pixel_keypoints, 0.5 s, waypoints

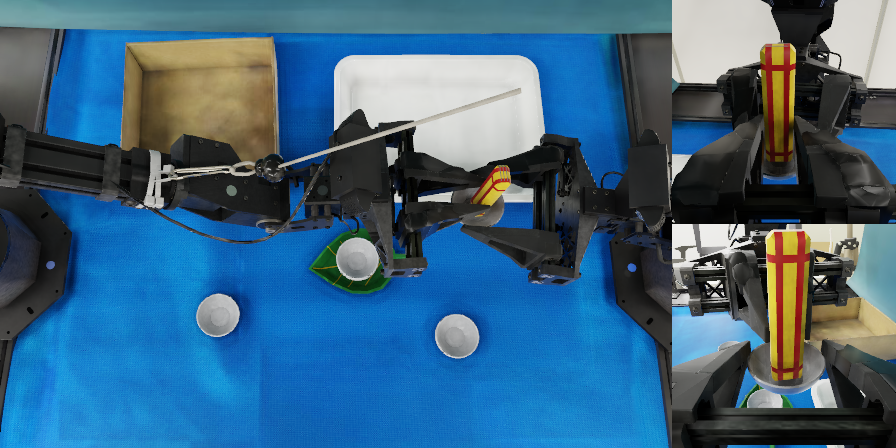R 148 -22 619, -99 -11 3, 11 -95 29, 53. L 142 -28 597, 100 -3 4, 4 96 -28, 21. Camera 798, 0 -28 -96

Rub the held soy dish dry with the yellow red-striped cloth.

R755487500640490510641447491 L523464500642473506639445496
